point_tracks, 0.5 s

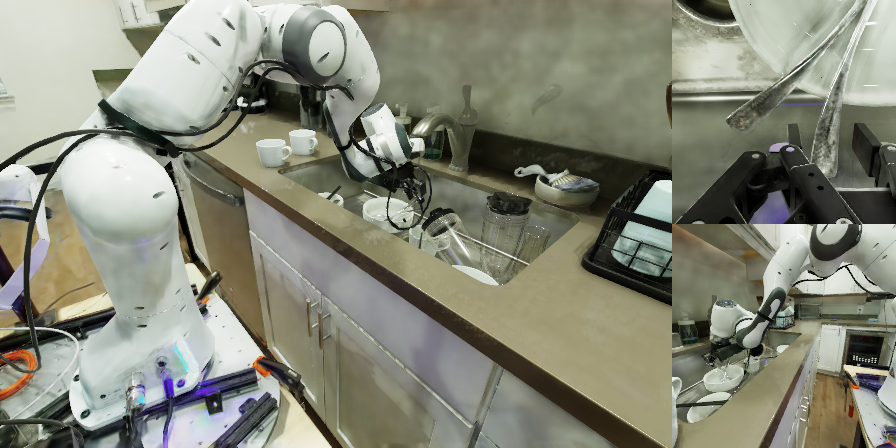R 261 -84 1063, 48 63 61, -53 -34 78, 44. Camera 352, -1 -87 -49
0: (402.6, 171.7, 0.990)
1: (422.8, 201.2, 1.038)
2: (408.8, 195.7, 1.088)

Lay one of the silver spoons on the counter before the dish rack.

0: (403.8, 171.9, 0.998)
1: (423.5, 200.6, 1.049)
2: (410.3, 195.7, 1.095)
